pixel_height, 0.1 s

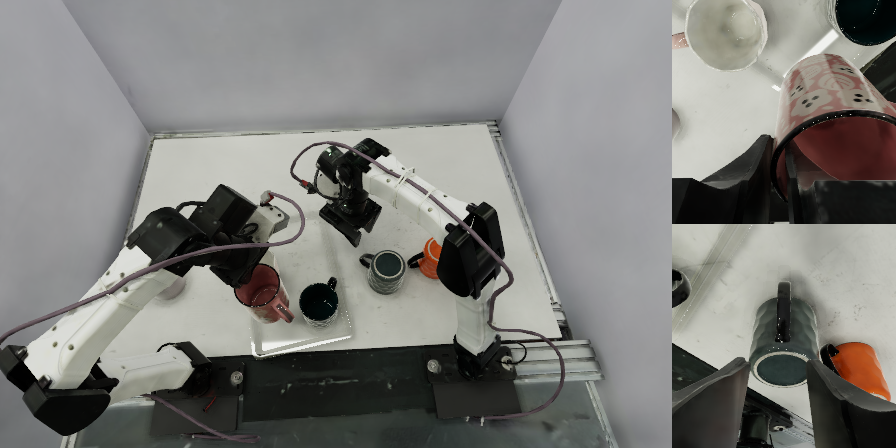R 45 767 423, -9 100 4, 61 2 79, 40. L -185 683 286, 23 93 29, 77 1 -64, 8. Camera 919, -1 86 51, 100 1 0

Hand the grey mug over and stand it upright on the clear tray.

R366240135493498488501 L245276238500499500492
